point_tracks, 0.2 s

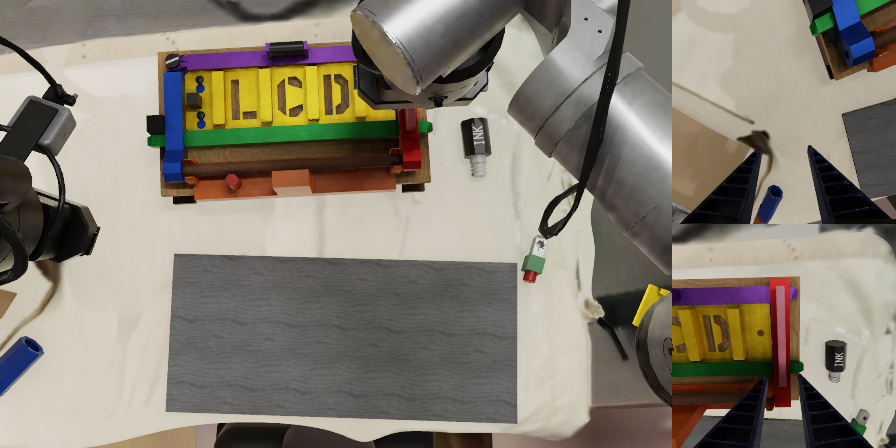R 85 -132 657, 1 -2 100, 100 -5 -1, 32. L -288 -5 644, -3 -6 100, 94 34 4, 48. Camera 749, 3 -10 -100
0: (429.1, 78.8, 0.537)
1: (389.8, 104.2, 0.657)
2: (437.4, 101.7, 0.656)
10: (9.6, 225.9, 0.524)
11: (97.6, 230.1, 0.645)
12: (37.0, 208.4, 0.642)

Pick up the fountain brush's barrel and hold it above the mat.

0: (429.0, 79.0, 0.537)
1: (389.8, 104.2, 0.657)
2: (437.3, 101.7, 0.656)
10: (-3.4, 247.1, 0.523)
11: (86.8, 250.7, 0.644)
12: (27.4, 225.9, 0.641)
